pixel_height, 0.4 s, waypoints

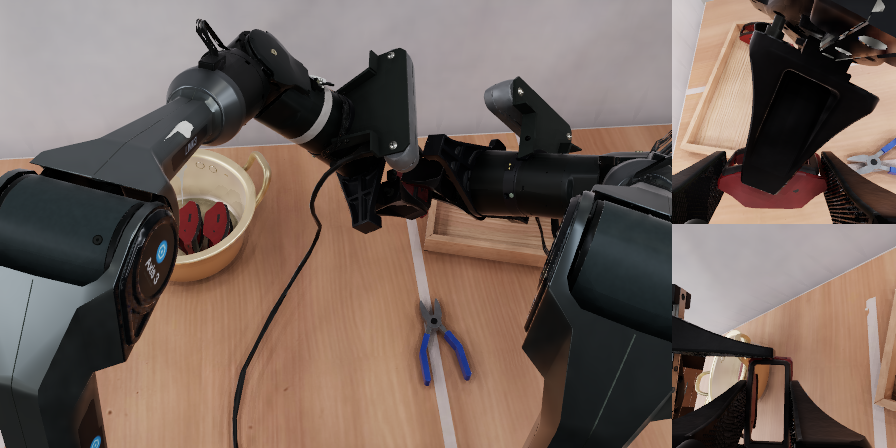R 90 576 504, -69 51 51, 64 76 12, 29. L 77 577 499, 68 73 11, 0 15 -99, 62. Camera 713, 0 79 61, 100 0 0

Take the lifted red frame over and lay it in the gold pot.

R423177137500500500517 L412181136499501500493
